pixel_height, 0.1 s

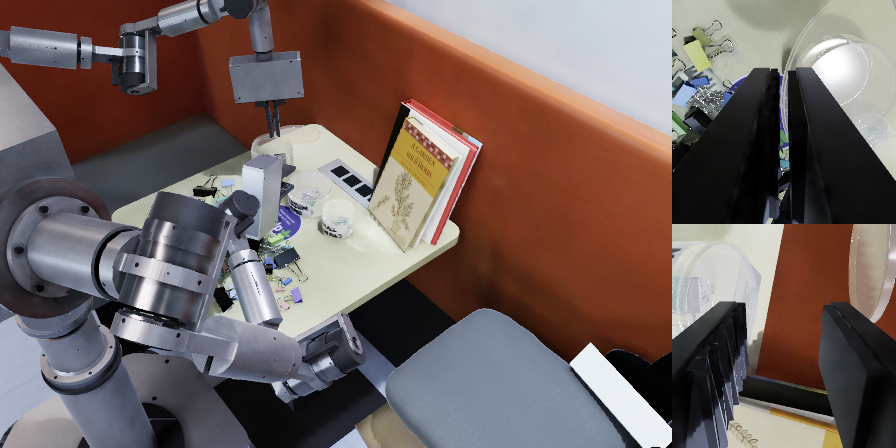R -107 801 982, 33 34 88, 12 -94 32, 31. L -138 761 1101, 5 99 -9, 99 -4 10, 4. Camera 939, 0 69 72, 100 1 0

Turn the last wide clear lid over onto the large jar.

R285176139499495500499 L274129178500500500496
